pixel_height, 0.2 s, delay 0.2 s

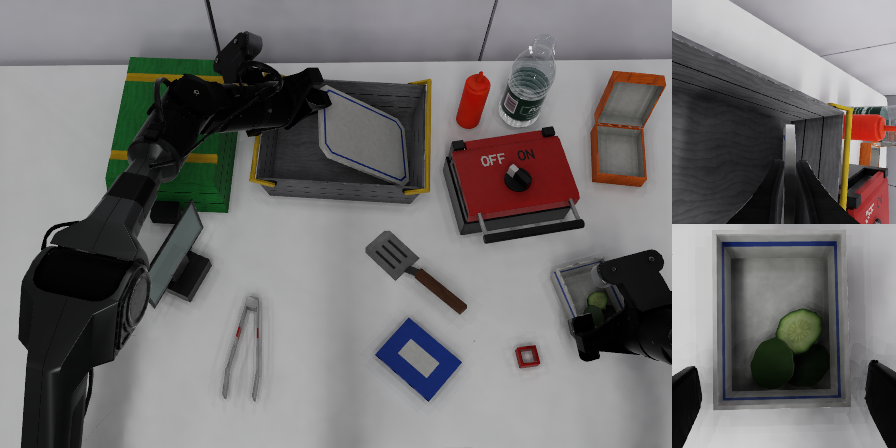R 347 886 284, -10 89 44, 97 -1 26, 86. L -22 813 566, 68 58 45, 63 -78 5, 5. Camera 924, 0 90 43, 100 0 0

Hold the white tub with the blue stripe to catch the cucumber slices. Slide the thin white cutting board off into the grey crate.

R613312059501499501501 L319098112503499502495
